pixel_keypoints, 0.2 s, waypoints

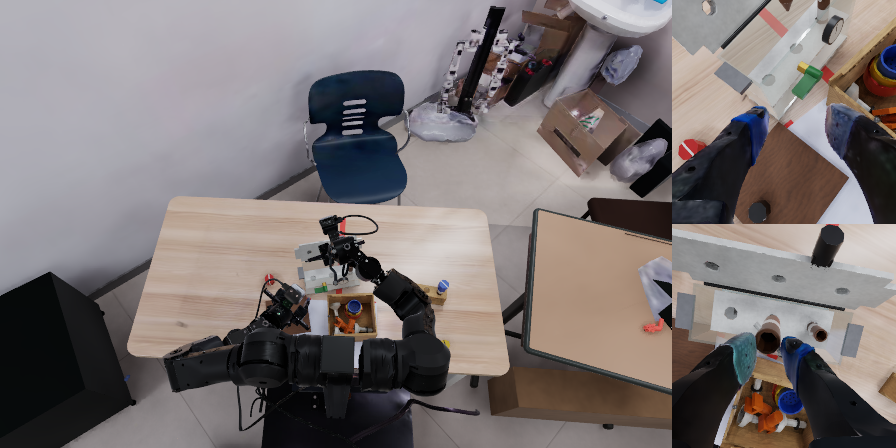R -13 83 1227, -17 10 98, 93 -31 20, 16. L -99 210 1217, 46 -34 82, 77 61 -18, 36. Camera 1324, 1 -50 -86

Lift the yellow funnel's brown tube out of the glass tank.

R508546477494547479501544478 L448646505480620499468603496
